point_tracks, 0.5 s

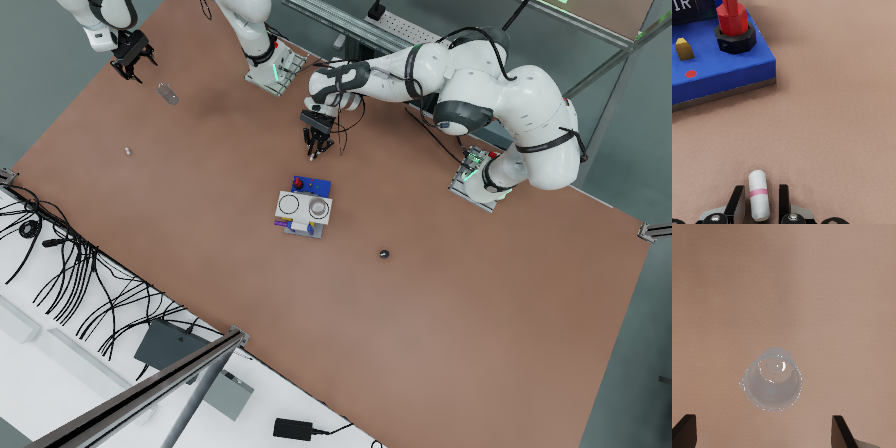R -726 -582 954, 1 19 98, -52 84 -16, 89. L -97 -294 1033, -36 73 58, -85 -51 10, 26. Camera 971, -1 -19 -98
0: (121.9, 45.9, 0.836)
1: (157.4, 63.5, 0.962)
2: (139.4, 84.3, 0.945)
10: (322.2, 126.5, 0.963)
11: (308.2, 151.3, 1.035)
12: (317.5, 156.6, 1.030)

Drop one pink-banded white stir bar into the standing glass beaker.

0: (121.9, 45.9, 0.836)
1: (157.5, 63.5, 0.962)
2: (139.5, 84.3, 0.945)
10: (322.6, 126.5, 0.962)
11: (309.8, 152.2, 1.033)
12: (316.7, 156.0, 1.030)
